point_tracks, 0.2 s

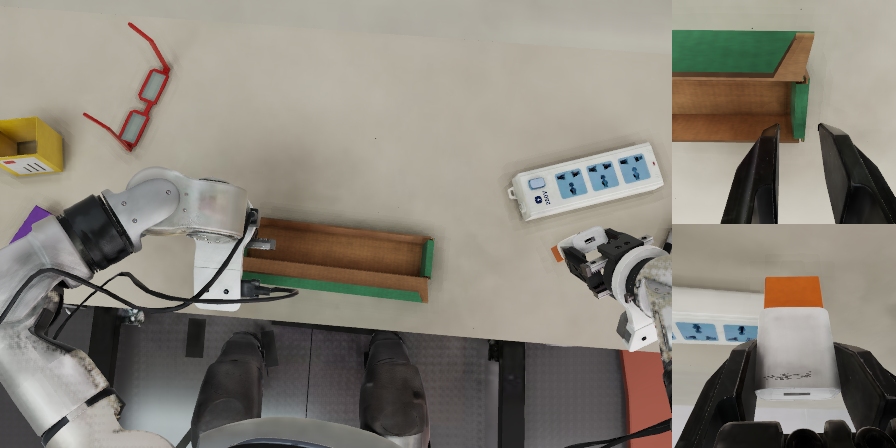R 279 21 768, -24 -28 93, -91 40 -12, 39. L -116 15 794, 1 14 99, -99 -11 2, 21. Camera 852, 0 -19 -98
0: (655.7, 280.7, 0.657)
1: (606.3, 232.0, 0.772)
2: (560.5, 253.0, 0.765)
10: (218.0, 221.8, 0.675)
11: (219.0, 235.1, 0.794)
12: (253.9, 238.9, 0.793)

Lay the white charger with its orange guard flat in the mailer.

0: (673.1, 269.8, 0.626)
1: (602.6, 229.1, 0.742)
2: (567.3, 249.2, 0.731)
10: (209.2, 212.2, 0.666)
11: (221.1, 235.8, 0.785)
12: (257.0, 237.5, 0.780)
